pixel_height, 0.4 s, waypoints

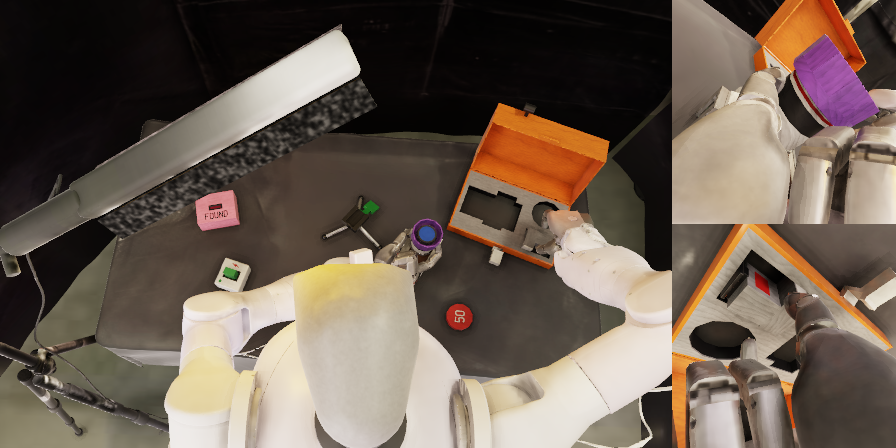R 494 1208 407, -1 100 1, -38 1 -93, 47, tips -43 -74 199, -40 -130 198, -18 -80 97, 2 -80 89, 20 -86 80. L 197 1180 397, 52 -27 81, 84 -1 -55, 53, tips -45 73 198, -44 139 199, -16 78 99, 5 79 94, 23 83 83. Camera 1272, -1 94 34, 100 1 0

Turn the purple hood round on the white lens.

R508232087512475554536t494513501i494483500 L423238092500500500488t500499500
